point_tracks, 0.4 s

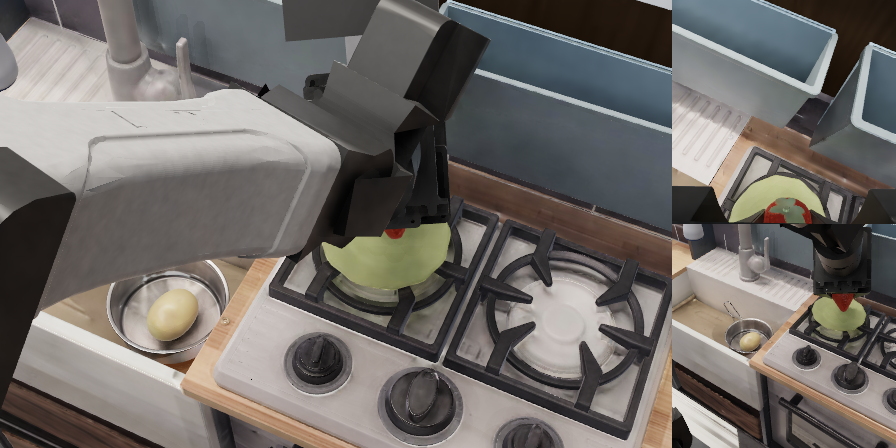R 39 -19 709, 12 -19 97, 99 -6 -13, 35. Camera 631, 0 -58 -81
0: (376.9, 231.3, 0.592)
1: (351.8, 200.4, 0.712)
2: (427.6, 195.7, 0.705)

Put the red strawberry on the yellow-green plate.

0: (375.3, 249.9, 0.602)
1: (352.9, 220.6, 0.723)
2: (420.5, 218.7, 0.717)
